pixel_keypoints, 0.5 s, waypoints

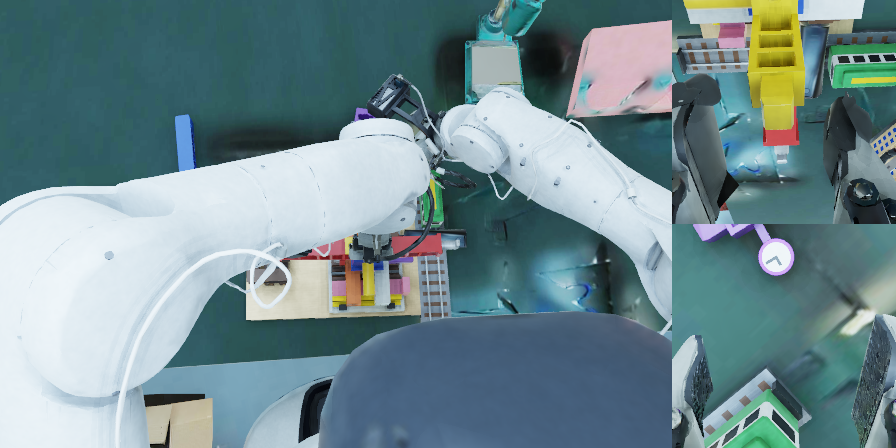R 123 -145 1023, -39 -7 92, 62 -76 20, 66. L 47 13 822, 2 24 97, -3 -97 24, 41. Camera 1050, 0 -26 -97

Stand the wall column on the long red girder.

R597382532546414528576360529 L537480500533481501534548499
